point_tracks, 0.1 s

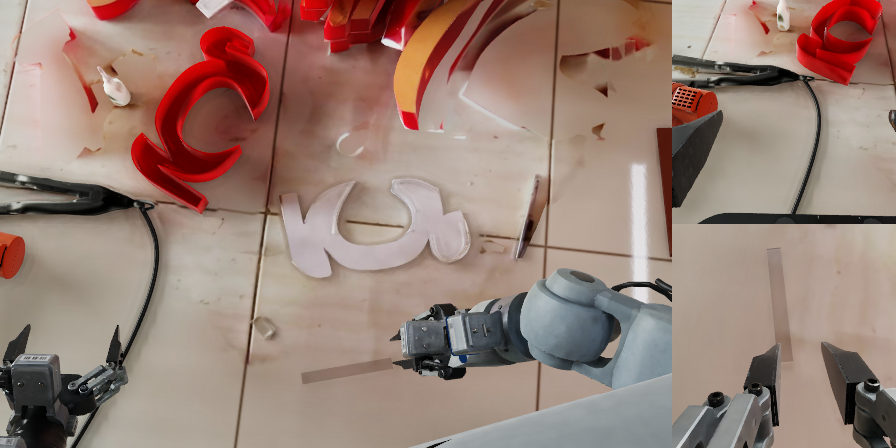R 82 168 1110, -54 23 81, -11 -97 20, 28. L -304 118 970, 0 -67 75, 100 1 1, 101. Camera 1202, 0 -22 -98
0: (457.0, 340.1, 1.013)
1: (399.8, 369.1, 1.106)
2: (395.3, 332.5, 1.115)
10: (47.4, 412.2, 0.881)
11: (126.5, 326.4, 0.971)
12: (21.6, 325.6, 0.970)

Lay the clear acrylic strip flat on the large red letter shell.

0: (450.1, 342.7, 1.016)
1: (394.9, 372.8, 1.108)
2: (389.6, 337.0, 1.118)
